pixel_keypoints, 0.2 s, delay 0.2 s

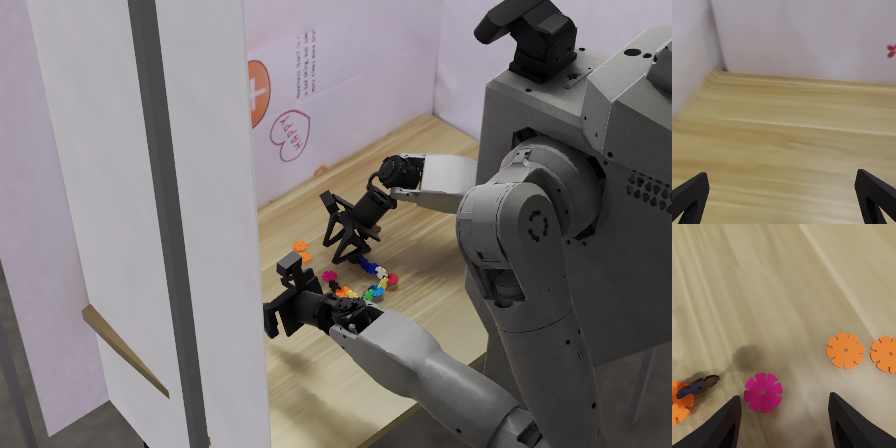R -6 54 2224, -64 72 28, -32 -58 75, 54. L -123 133 2004, -72 -16 68, 65 -50 58, 89. Camera 1542, 0 -76 -65

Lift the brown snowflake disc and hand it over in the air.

R555455508519530509512495512 L479628500
